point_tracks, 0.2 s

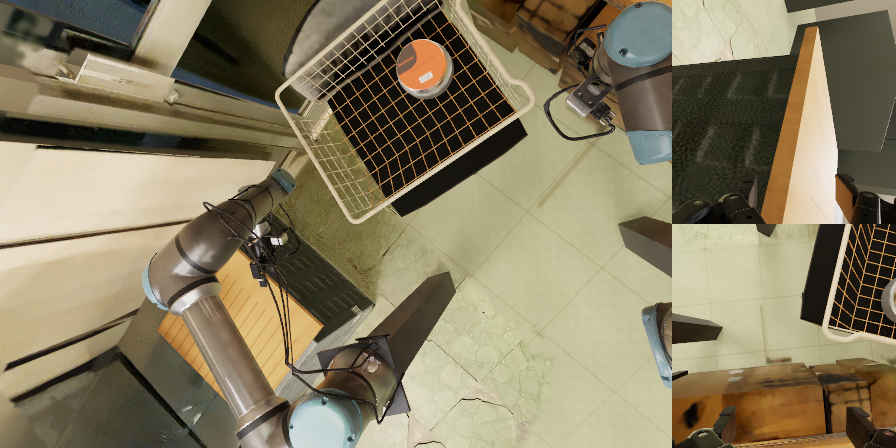R 476 -250 881, 35 -7 93, -68 -71 20, 87. L -221 182 1627, 12 91 40, -34 42 -84, 66. Camera 1442, -36 8 -93
0: (615.9, 68.3, 0.769)
1: (628.2, 103.1, 0.870)
2: (580.8, 63.7, 0.891)
10: (261.8, 247.0, 1.579)
11: (262.4, 286.5, 1.590)
12: (274.3, 273.0, 1.663)

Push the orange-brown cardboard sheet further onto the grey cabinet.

0: (615.8, 68.4, 0.769)
1: (628.2, 103.2, 0.870)
2: (580.6, 63.7, 0.891)
10: (252.1, 256.3, 1.548)
11: (256.8, 294.4, 1.578)
12: (267.9, 277.0, 1.644)
